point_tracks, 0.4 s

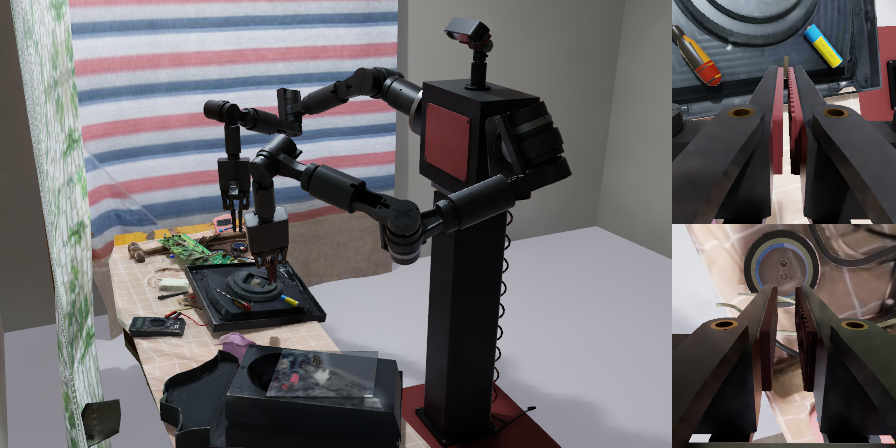R -307 8 2284, 1 94 34, -100 1 0, 10. L -158 128 1793, -1 67 74, 96 -21 20, 3. Camera 867, 0 -94 -34
0: (235.5, 189.9, 2.244)
1: (242.5, 226.7, 2.284)
2: (232.7, 226.7, 2.285)
10: (268.6, 244.5, 1.704)
11: (276.2, 275.3, 1.795)
12: (267.1, 277.4, 1.791)

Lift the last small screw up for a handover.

0: (235.5, 190.0, 2.244)
1: (242.8, 226.7, 2.284)
2: (232.4, 226.8, 2.284)
10: (264.8, 217.9, 1.722)
11: (272.8, 243.2, 1.824)
12: (264.8, 243.4, 1.824)
